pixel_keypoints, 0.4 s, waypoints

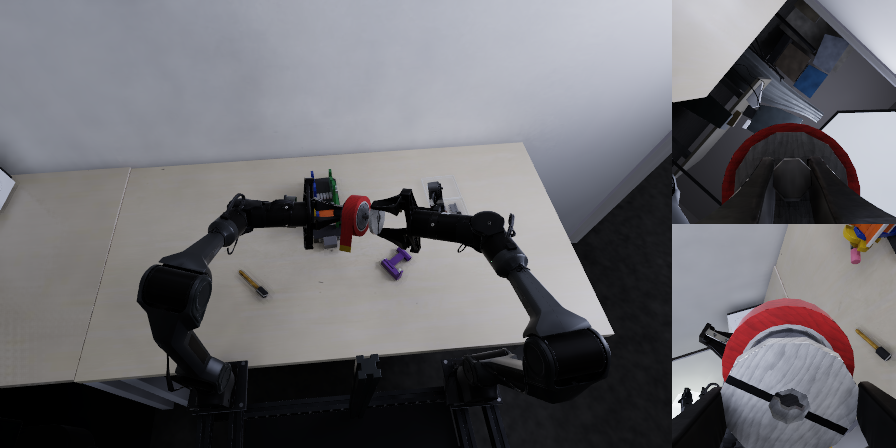R 98 -12 835, -86 -12 49, 25 75 61, 71. L 5 -26 886, 97 -4 26, 3 -97 -23, 19. Camera 1005, -1 -54 -84

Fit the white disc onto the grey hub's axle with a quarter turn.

R583501519530478535534503505 L451486500502477503502490498
